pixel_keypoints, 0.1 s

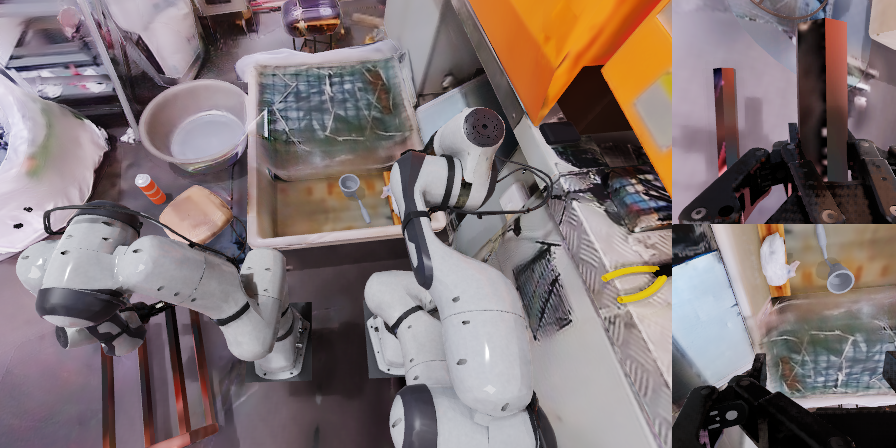R 237 -166 874, -1 -3 100, -100 3 -1, 88. L -569 280 1146, 36 -1 93, 83 -46 -32, 33. Camera 1400, 0 -46 -89

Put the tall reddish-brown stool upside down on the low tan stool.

L304631461338611469334614461
